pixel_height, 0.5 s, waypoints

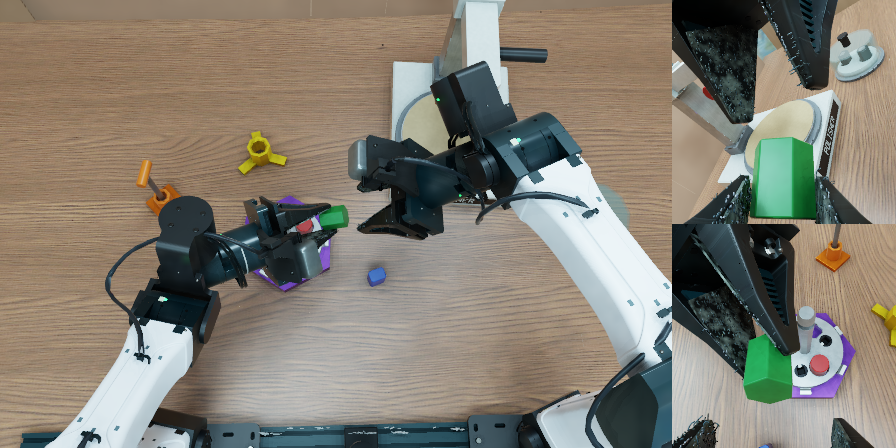R 43 671 260, -73 68 -5, 1 8 100, 49. L -11 696 250, 89 19 42, 24 60 -77, 28. Camera 903, 1 94 33, 100 -1 0

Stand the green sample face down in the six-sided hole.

R348215217499499500501 L324221207500500500472
